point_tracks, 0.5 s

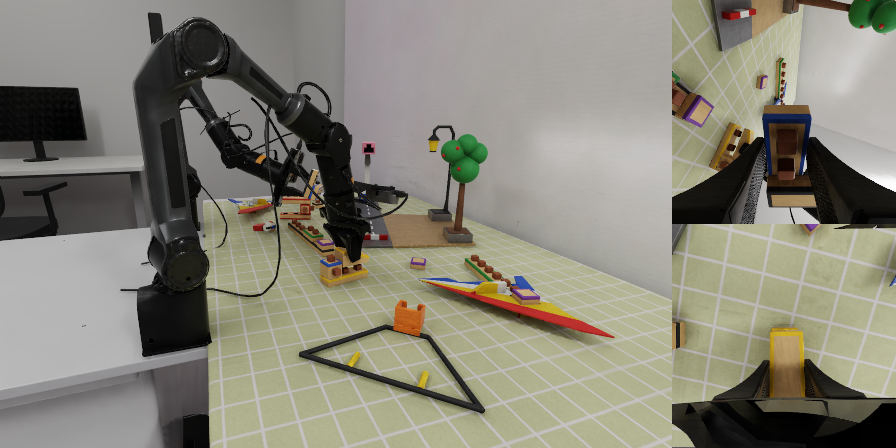R 27 55 740, 17 90 41, 54 26 -80, 31. L -59 -84 888, 88 40 -27, 36 -92 -17, 31. Camera 319, 1 -96 -28
0: (339.4, 195.3, 0.691)
1: (342.5, 247.6, 0.760)
2: (357.1, 255.8, 0.719)
10: (269.2, 170.4, 0.920)
11: (314.8, 178.6, 0.883)
12: (307.2, 198.5, 0.892)

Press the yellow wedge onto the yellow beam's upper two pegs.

0: (338.0, 197.6, 0.694)
1: (346.3, 251.8, 0.751)
2: (352.1, 254.9, 0.735)
10: (269.2, 170.4, 0.920)
11: (312.5, 184.7, 0.886)
12: (309.5, 192.5, 0.889)
